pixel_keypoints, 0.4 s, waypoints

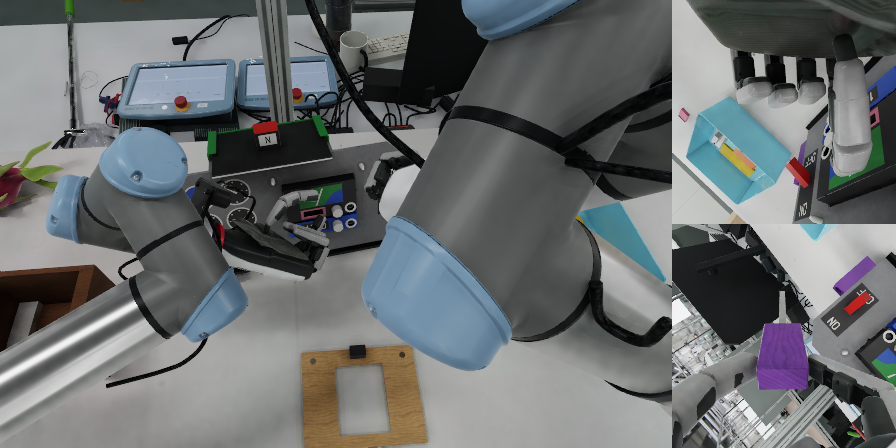R 138 -63 580, 19 -40 90, -60 68 43, 36, tips -6 78 237, -4 136 227, -24 81 150, -42 83 144, -64 89 139. L -36 -24 769, 60 -59 54, 28 79 55, 33, tips 5 87 232, 2 142 223, 19 91 151, 38 92 152, 53 88 141. Camera 794, 1 -53 -85

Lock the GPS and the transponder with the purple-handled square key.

R589576620572487598567504573t500499500i500500500 L434543500485499503474459498t500500500i500499500m500500500
